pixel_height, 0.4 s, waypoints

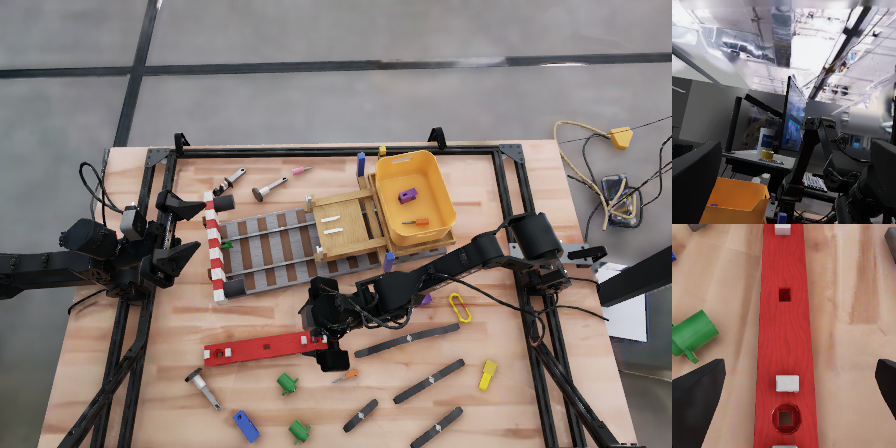R -76 942 195, -70 71 -10, -14 0 99, 80. L -254 716 337, 89 -44 13, 5 -18 -98, 80. Camera 1017, -1 90 43, 100 1 0

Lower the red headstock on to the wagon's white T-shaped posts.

R300339048502500496500
